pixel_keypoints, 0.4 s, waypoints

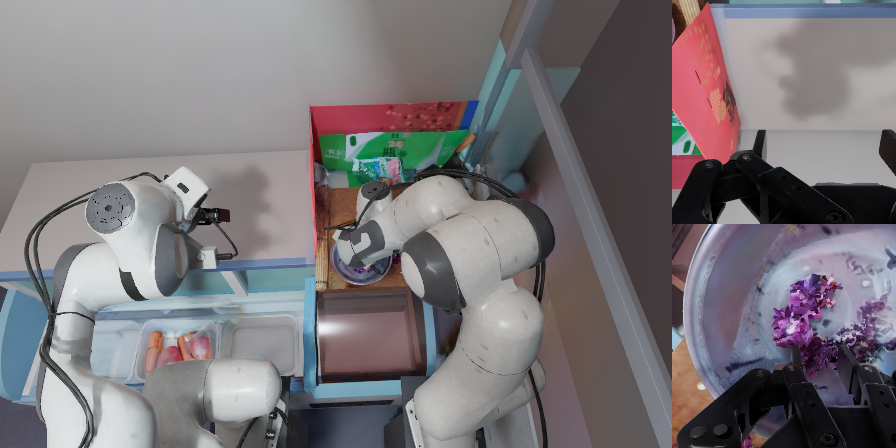R 103 94 1216, 3 51 86, -66 -63 40, 33. L -296 -11 863, 2 3 100, -100 5 2, 87. Camera 1136, -2 -51 -86

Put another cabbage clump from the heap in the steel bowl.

R540506467545545469531525472 L345488500343494500393491500
